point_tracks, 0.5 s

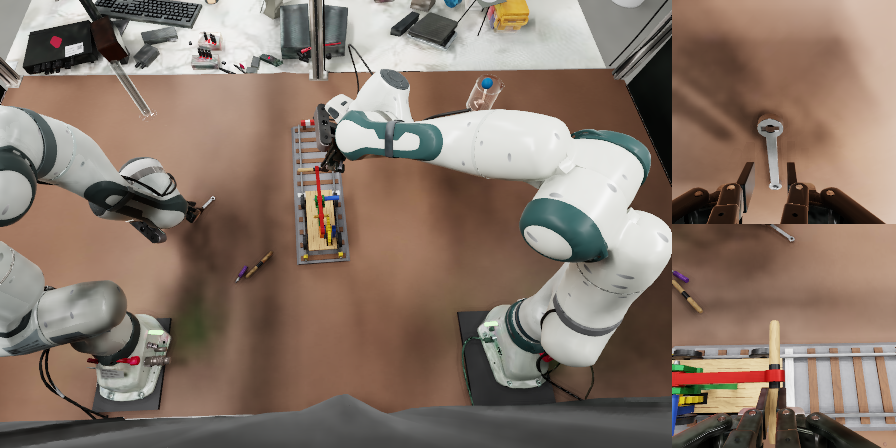R -29 -163 1073, -43 40 81, -8 -91 41, 9. L -443 -50 1199, 29 0 96, -80 -56 24, 30. Camera 1117, 2 -41 -91
0: (345.0, 141.8, 0.976)
1: (326.1, 170.6, 1.067)
2: (325.4, 161.8, 1.079)
10: (168.6, 206.4, 1.084)
11: (190.0, 203.8, 1.205)
12: (201.2, 212.5, 1.193)

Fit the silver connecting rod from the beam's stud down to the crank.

0: (345.1, 141.9, 0.976)
1: (326.0, 169.2, 1.068)
2: (325.5, 163.2, 1.077)
10: (171.6, 208.1, 1.101)
11: (192.5, 205.5, 1.222)
12: (203.6, 214.0, 1.210)
